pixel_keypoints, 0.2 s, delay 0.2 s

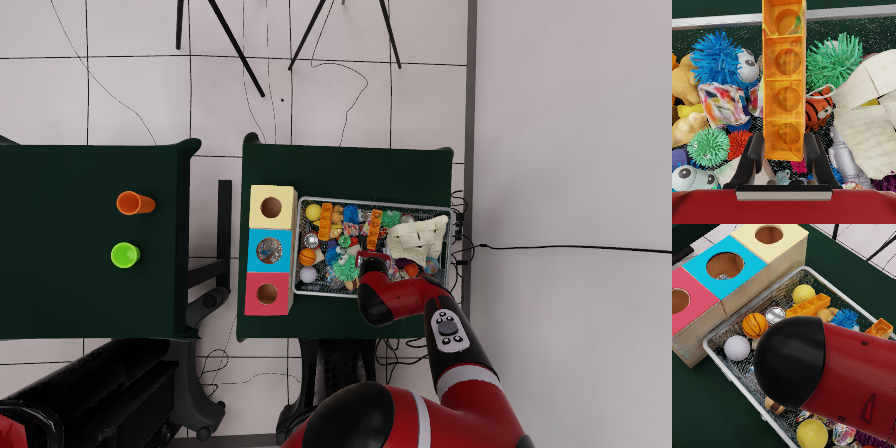R 113 70 931, 5 -49 87, 99 15 2, 30. Camera 1036, 2 0 -100

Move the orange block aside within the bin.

R535565531530531528536532527
